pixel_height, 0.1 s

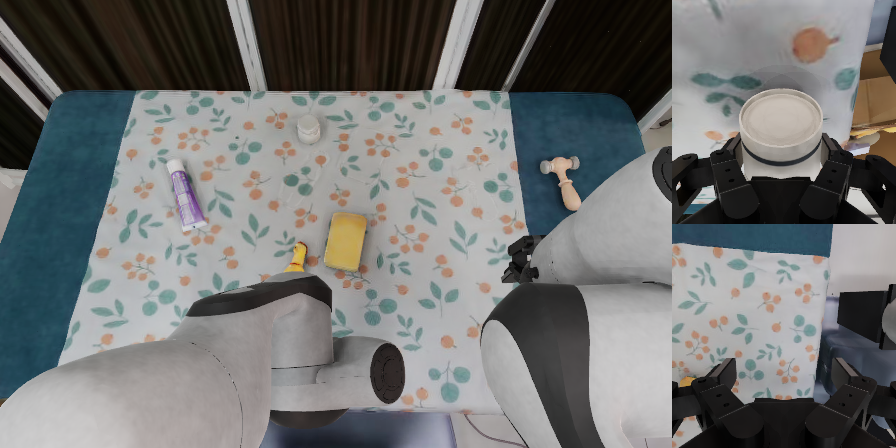R 223 562 124, 0 100 -2, 4 -2 -100, 85. L -131 826 95, -58 81 12, -20 1 -98, 63. Camera 867, -1 91 41, 100 1 0

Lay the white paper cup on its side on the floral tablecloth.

L267366041500501500499
